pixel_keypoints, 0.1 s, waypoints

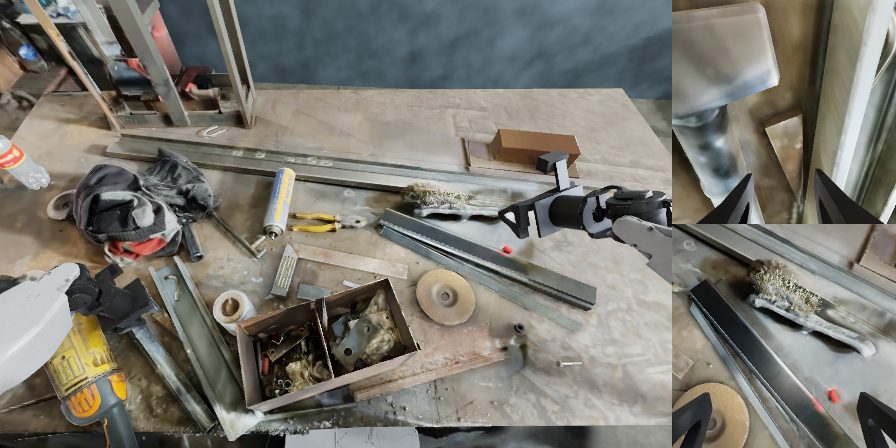R 374 -33 667, -24 -12 96, 93 -32 19, 89. L -426 207 758, 17 47 87, 77 -61 18, 37. Base. Head 0 58. Camera 807, 0 -53 -85

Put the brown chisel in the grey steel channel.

R740483499662487500706462499 L291626528338633525314659522 B500500500 E500500
